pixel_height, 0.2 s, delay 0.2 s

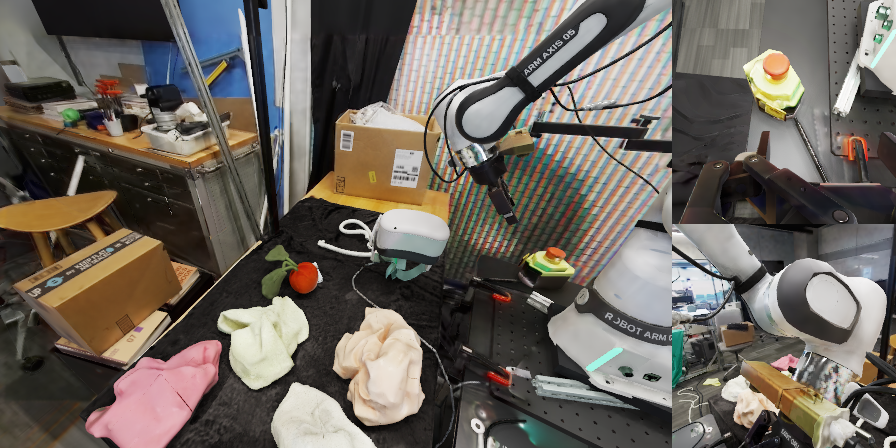R 451 342 560, 60 75 -30, -43 -2 -90, 88. Camera 566, 2 56 83, 100 -3 0

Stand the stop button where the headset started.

R527226190503491501501
